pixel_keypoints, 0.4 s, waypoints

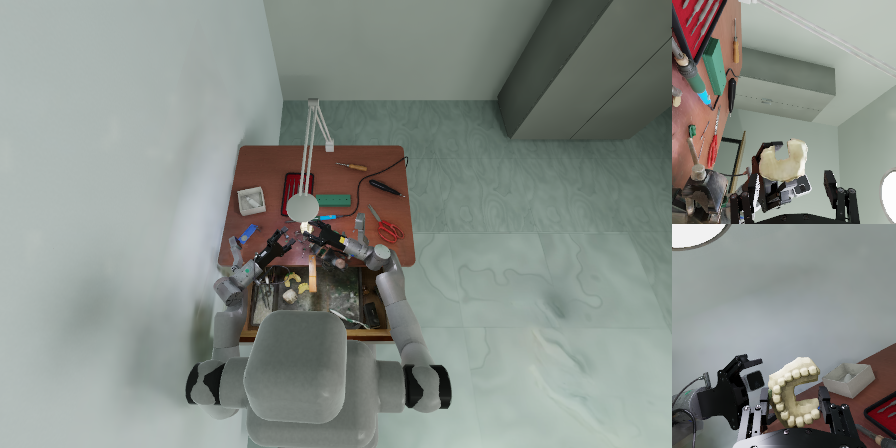R -88 16 1071, -91 -40 -6, 24 -66 71, 52. L -163 43 1056, 69 -67 26, -22 -54 -81, 69. Camera 1140, -1 -43 -90

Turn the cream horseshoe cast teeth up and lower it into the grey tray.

R512550458476545499480534470 L420559499441510496451532504
